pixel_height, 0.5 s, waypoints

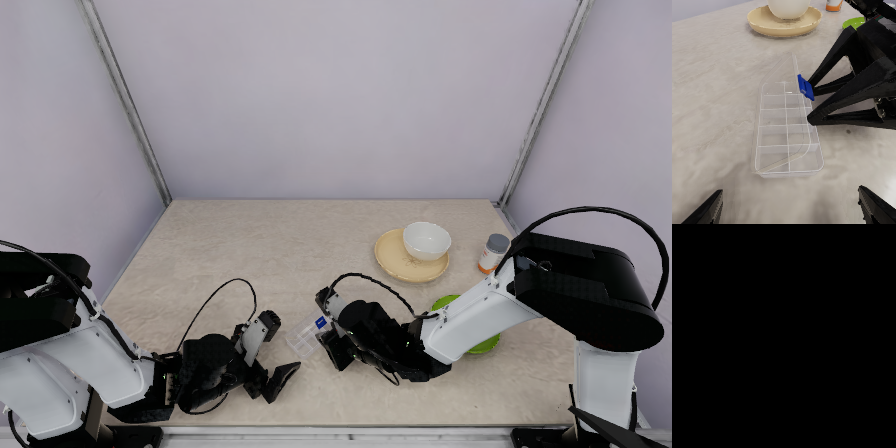R -18 614 388, -59 56 58, -72 -3 -69, 41. L -111 607 343, 65 45 62, 69 1 -72, 91. Camera 653, 0 63 77, 100 0 0

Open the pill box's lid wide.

R323328040503501502499 L280351045501499500501
